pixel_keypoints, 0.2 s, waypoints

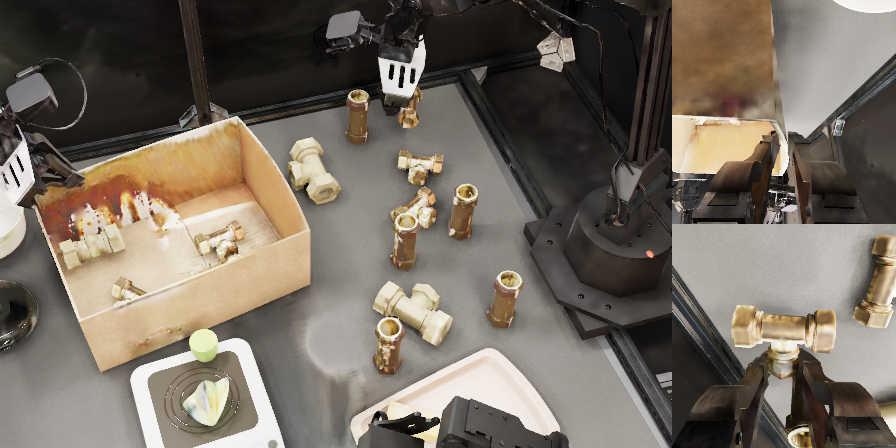R 82 -179 1397, -16 54 82, -12 82 -56, 18. L -342 -63 1213, 60 21 77, -47 -69 55, 6. Camera 1022, 0 -63 -77

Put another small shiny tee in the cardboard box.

R570230496551306493550320500 L158395503235427502240442504
